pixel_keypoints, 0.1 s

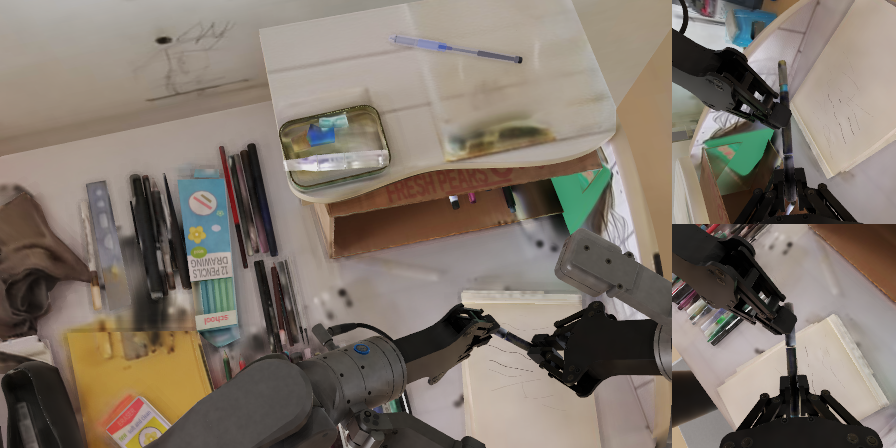R 199 122 809, -60 14 79, 42 -78 46, 7. L 146 104 810, 74 -16 65, -37 71 60, 10. Camera 905, 0 -34 -94

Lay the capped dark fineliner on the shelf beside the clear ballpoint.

R807680500694696501700670498 L570714500649674495658656503
